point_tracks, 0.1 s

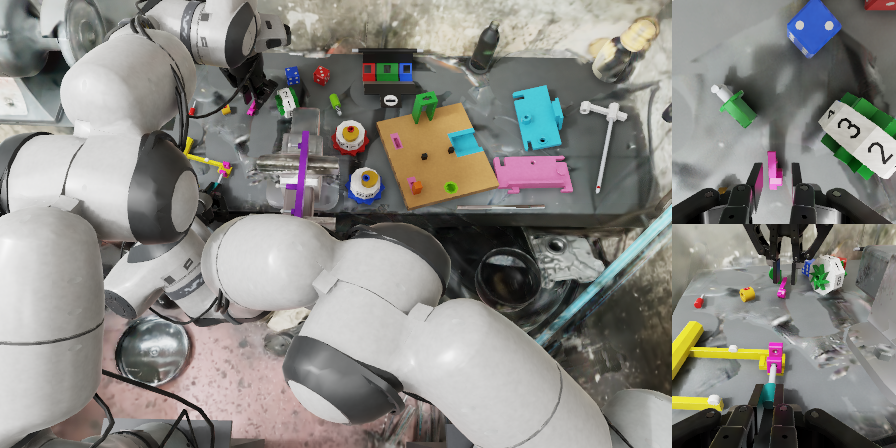R -260 -73 1011, 23 -57 79, 96 24 -11, 13. L -188 -283 1082, -1 40 91, 87 45 -19, 27. Camera 922, 1 -39 -92
0: (187.3, 221.7, 0.916)
1: (207.2, 187.9, 1.012)
2: (221.5, 191.5, 1.009)
10: (245.4, 62.9, 0.972)
11: (262.6, 104.7, 1.077)
12: (245.2, 96.3, 1.086)

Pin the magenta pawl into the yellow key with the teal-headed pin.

0: (187.3, 221.7, 0.916)
1: (210.0, 188.7, 1.012)
2: (218.7, 190.8, 1.009)
10: (246.1, 62.5, 0.981)
11: (263.2, 103.1, 1.087)
12: (246.1, 94.8, 1.096)
